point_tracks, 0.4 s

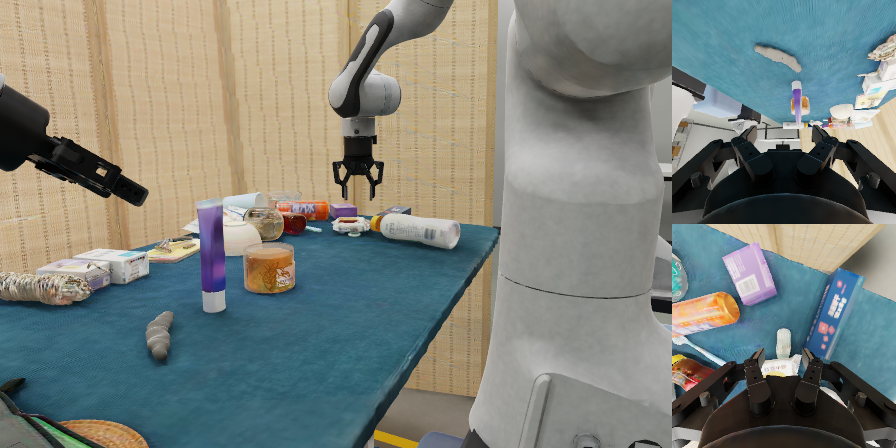R 60 -78 1335, 1 98 21, 99 1 -13, 58. L -249 -37 580, 59 44 68, -71 -14 69, 85. Camera 270, 0 -98 -20
0: (358.3, 149.7, 1.310)
1: (344.0, 194.8, 1.340)
2: (373.2, 195.0, 1.330)
10: (16.8, 134.9, 0.498)
11: (104.8, 188.6, 0.617)
12: (141.9, 197.1, 0.544)

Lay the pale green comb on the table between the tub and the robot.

0: (359.7, 151.4, 1.311)
1: (344.8, 196.4, 1.340)
2: (373.9, 197.0, 1.329)
10: (16.7, 135.0, 0.498)
11: (104.8, 188.7, 0.617)
12: (141.8, 197.2, 0.544)
